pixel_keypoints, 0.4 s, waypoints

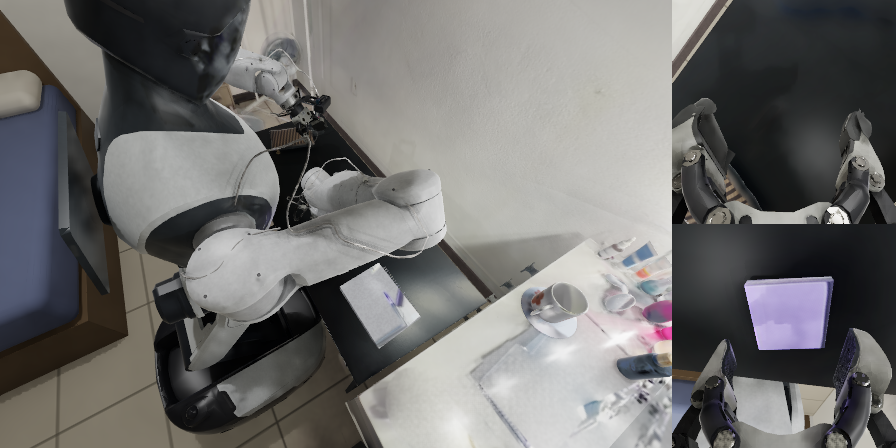R -40 48 906, -2 57 82, 65 63 -42, 89. L -71 -329 1017, 58 63 52, -37 77 -52, 95. Camera 787, 1 -57 -82

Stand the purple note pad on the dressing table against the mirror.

R487501532477514530500547527 L461332499475387494488357501
